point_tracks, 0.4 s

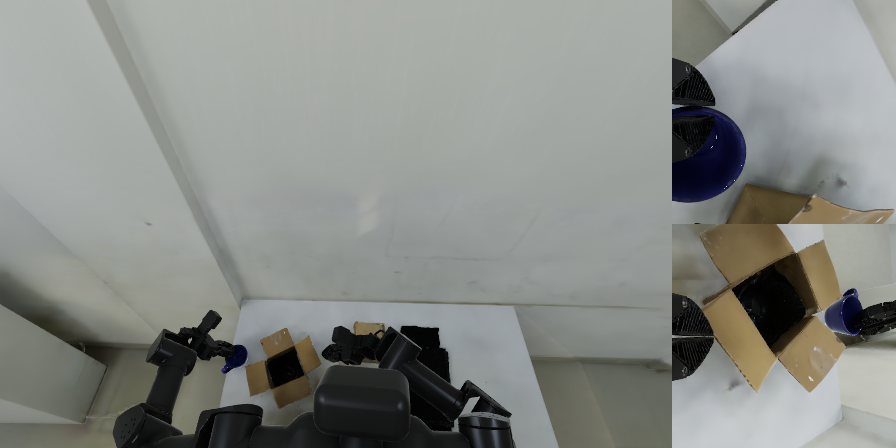R -35 461 1199, -68 35 64, 19 -76 62, 0. L -399 477 1286, 45 39 81, 69 42 -59, 8. Camera 1388, 0 -63 -78
0: (350.3, 350.6, 1.122)
1: (325.6, 357.2, 1.193)
2: (326.8, 351.5, 1.205)
10: (207.1, 346.7, 1.189)
11: (232.8, 352.1, 1.277)
12: (229.0, 347.3, 1.294)

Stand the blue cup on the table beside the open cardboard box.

0: (350.4, 348.7, 1.172)
1: (325.2, 355.5, 1.237)
2: (326.1, 350.1, 1.249)
10: (208.9, 349.4, 1.207)
11: (233.6, 353.9, 1.298)
12: (231.0, 350.6, 1.310)
